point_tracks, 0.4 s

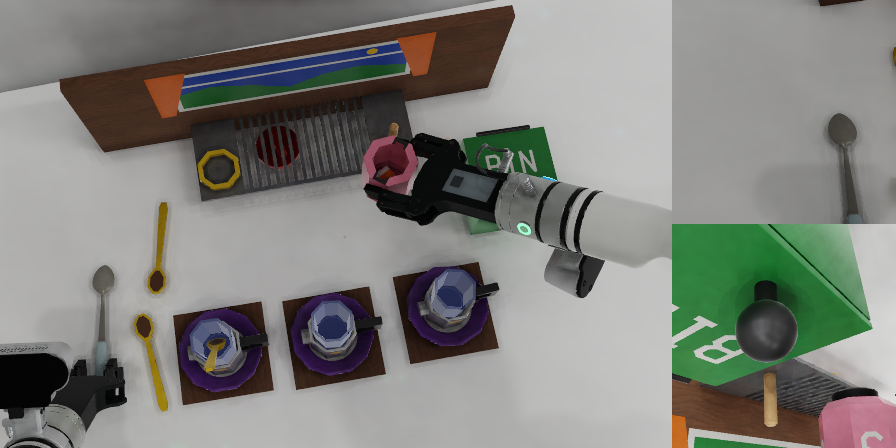R 58 -56 866, -76 -25 60, -49 83 -27, 52. L -261 160 907, -2 -23 97, 100 -3 1, 27. Camera 929, 0 -29 -96
0: (493.4, 197.0, 0.794)
1: (408.4, 142.3, 0.876)
2: (375.9, 198.8, 0.856)
10: (62.7, 421.6, 0.790)
11: (117.1, 370.3, 0.908)
12: (73.7, 371.9, 0.907)

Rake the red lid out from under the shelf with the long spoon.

0: (493.4, 197.0, 0.794)
1: (399.2, 158.3, 0.870)
2: (385.4, 182.3, 0.862)
10: (65.0, 420.8, 0.794)
11: (106.1, 370.8, 0.911)
12: (87.7, 371.6, 0.911)
